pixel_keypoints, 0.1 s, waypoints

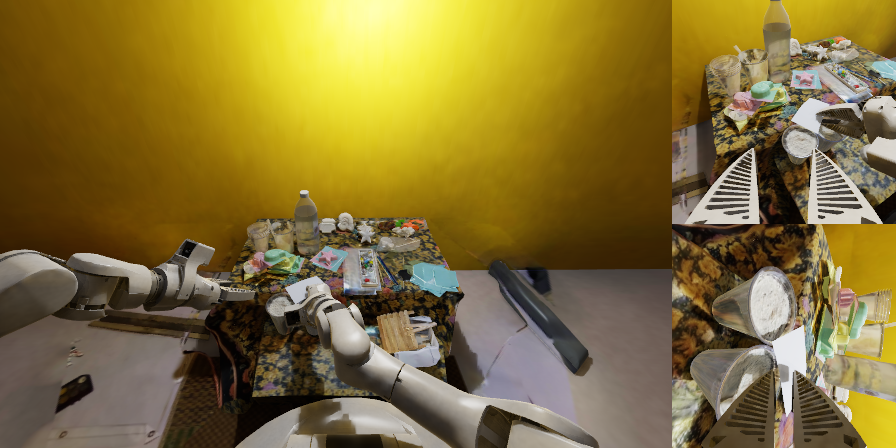R -80 222 852, -25 7 97, -20 -98 1, 23. L -253 170 703, 31 25 92, 90 23 -37, 71. Base. Camera 656, -1 -84 -54

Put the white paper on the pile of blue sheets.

R482615504475611503473596503 L368596499418607497389589501 B500500500
